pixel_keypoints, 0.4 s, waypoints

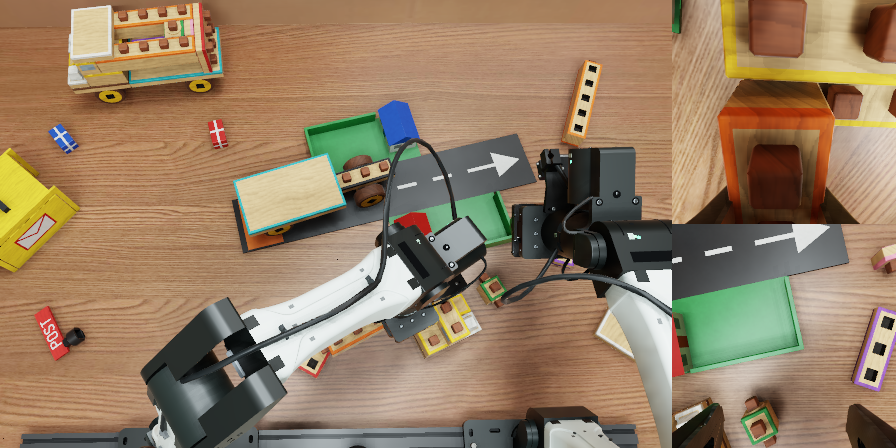R 276 1 775, -2 -10 100, 100 -3 2, 62. L 85 127 825, 2 35 94, 46 83 -32, 31. Camera 899, 0 -34 -94

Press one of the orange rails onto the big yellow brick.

R738516500672503500726500500 L567593503562633508555615496
